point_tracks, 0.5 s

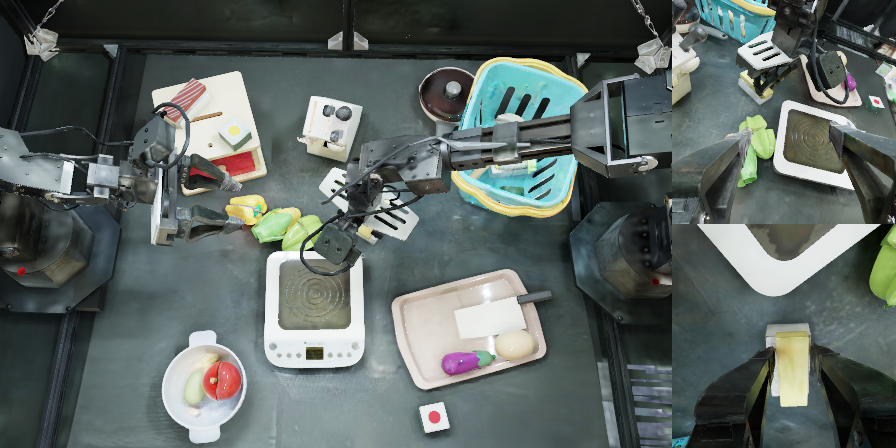R 52 3 922, -1 38 92, -83 -52 21, 24. L -140 -26 778, 92 11 37, 17 75 -64, 60. Camera 895, 1 -37 -93
0: (372.8, 194.2, 0.811)
1: (379.0, 233.0, 0.917)
2: (356.5, 218.8, 0.926)
10: (144.2, 194.2, 0.733)
11: (236.7, 227.3, 0.752)
12: (233.6, 184.9, 0.803)

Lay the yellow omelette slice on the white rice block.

0: (376.4, 195.5, 0.814)
1: (376.6, 230.0, 0.923)
2: (366.4, 223.7, 0.927)
10: (144.2, 194.2, 0.733)
11: (236.8, 227.2, 0.752)
12: (233.7, 184.9, 0.803)
